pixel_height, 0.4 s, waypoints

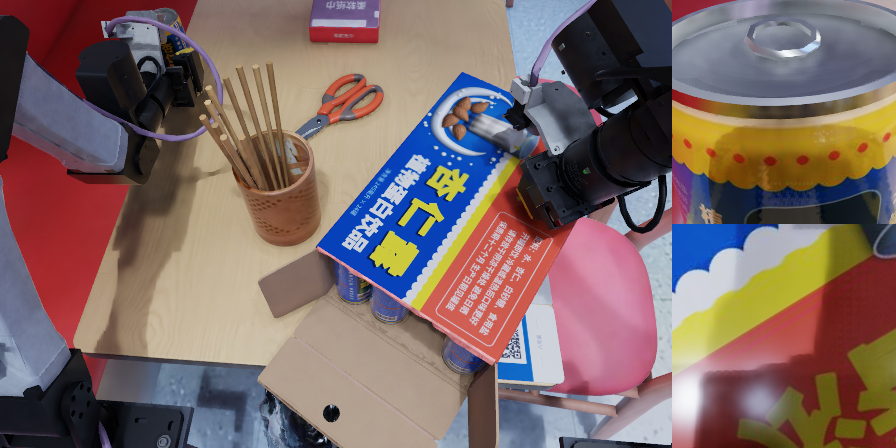R 196 429 279, -14 94 31, 91 0 41, 0. L -275 480 588, 4 18 98, 100 -1 -4, 50. Camera 581, -4 86 51, 100 5 0

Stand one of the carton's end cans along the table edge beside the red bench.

R539198151500500500500 L178055088506504501484
